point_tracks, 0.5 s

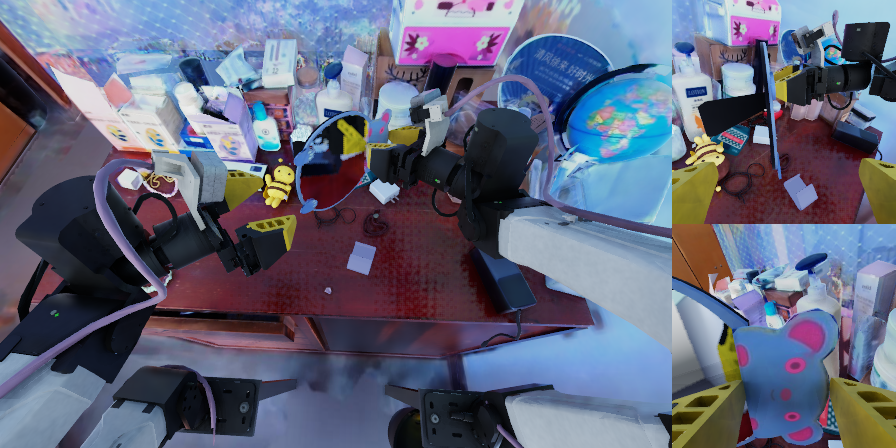R 80 -137 482, -71 -50 50, 71 -51 49, 55. L -88 -29 378, 81 -43 39, 58 58 -57, 92. Camera 556, -2 -47 -88
0: (447.4, 172.0, 0.422)
1: (369.1, 151.6, 0.464)
2: (396.7, 135.1, 0.500)
10: (176.9, 243.4, 0.331)
11: (290.7, 227.1, 0.346)
12: (252.6, 181.1, 0.410)

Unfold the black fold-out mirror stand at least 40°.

0: (447.4, 171.9, 0.422)
1: (377.2, 146.7, 0.474)
2: (389.7, 139.2, 0.490)
10: (128.0, 251.0, 0.303)
11: (254.8, 226.7, 0.340)
12: (209.8, 186.7, 0.398)
